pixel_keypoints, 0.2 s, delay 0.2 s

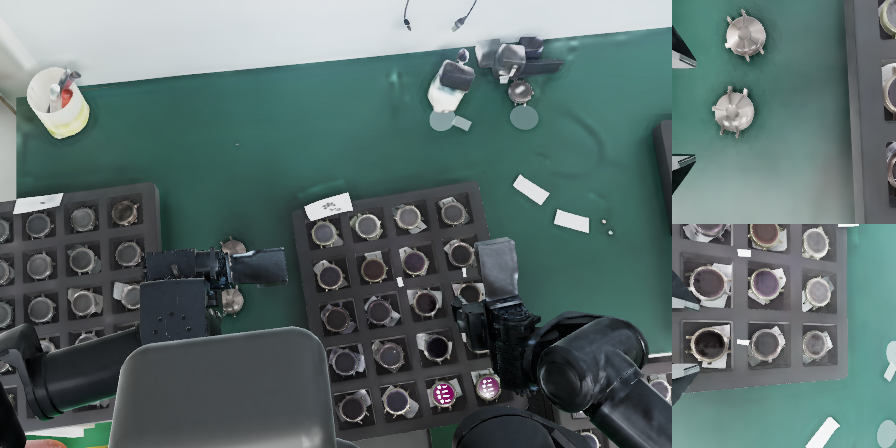R 209 118 1157, -7 -17 98, 99 -15 4, 40. L -192 109 1192, 1 26 97, 12 96 -26, 64. Camera 1245, 0 -27 -96

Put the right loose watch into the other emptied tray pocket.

R662671494621638495658629495 L362584500378649500374564500
